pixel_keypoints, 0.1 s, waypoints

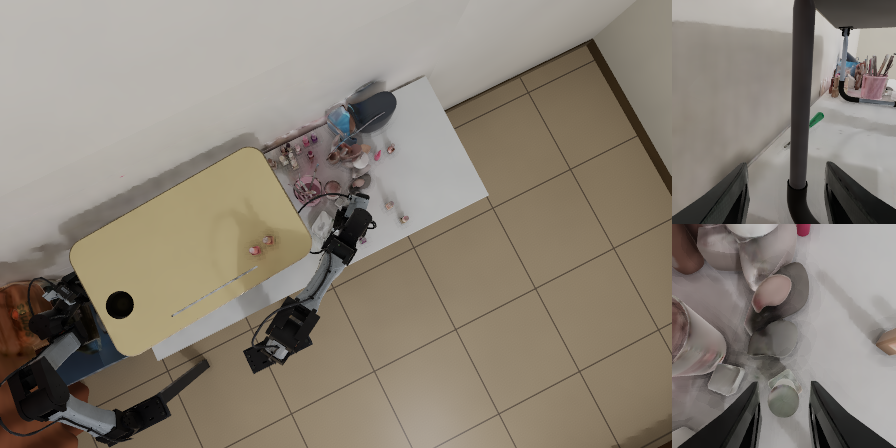R 59 -47 1408, 16 -55 82, 96 27 -1, 32. L -719 138 1329, 58 -81 3, 81 58 -6, 49. Camera 1466, 1 -9 -100

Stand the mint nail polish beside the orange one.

R513509512510472510529480510 L235619500269581499249558500
